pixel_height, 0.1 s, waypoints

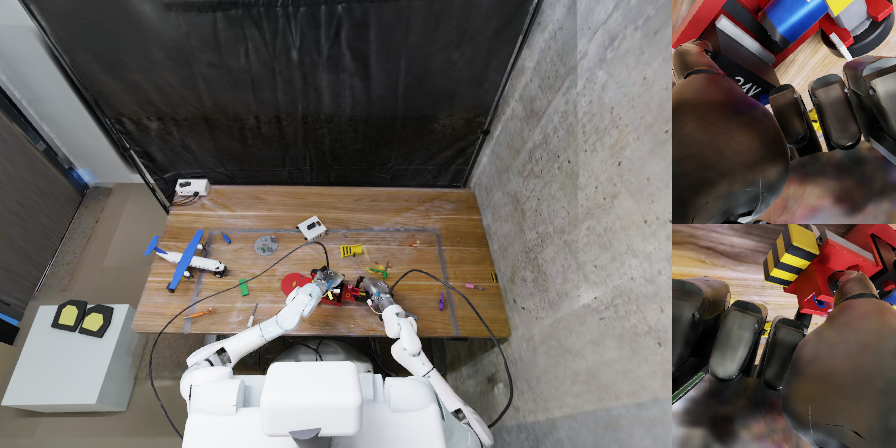R 103 1293 539, -48 87 14, -26 1 -97, 24, tips -27 -144 238, -26 -178 239, -7 -144 142, 13 -146 138, 32 -150 128. L 23 1318 556, 6 100 0, 24 -1 97, 64, tips -40 133 234, -42 212 235, -12 152 144, 5 158 133, 24 162 123. Camera 1373, 2 83 55, 100 -2 0

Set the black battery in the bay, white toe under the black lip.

R356292080499499500476l500500500 L335291052500500500457t500500500i500500500m500500500
